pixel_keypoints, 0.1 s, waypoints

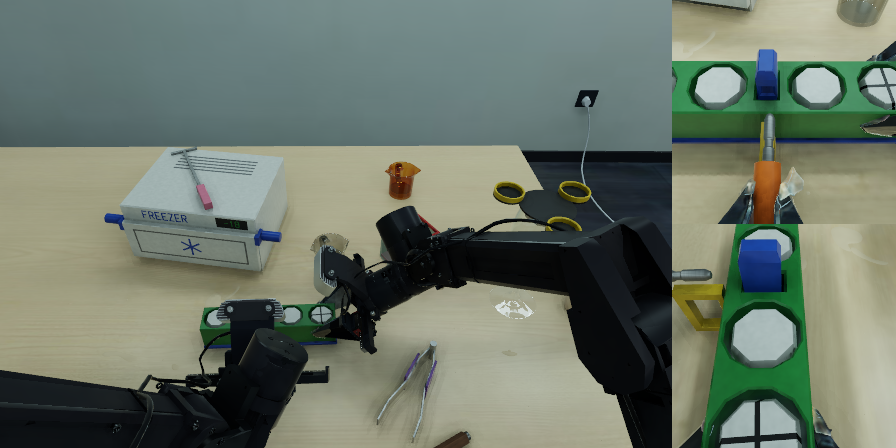R -22 147 714, -81 46 35, -3 -64 77, 42. L -95 181 639, -2 -10 99, 100 -2 2, 13. Camera 605, 0 -76 -65

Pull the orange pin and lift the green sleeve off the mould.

R554585482486641507486625462 L413769468435703474420704474
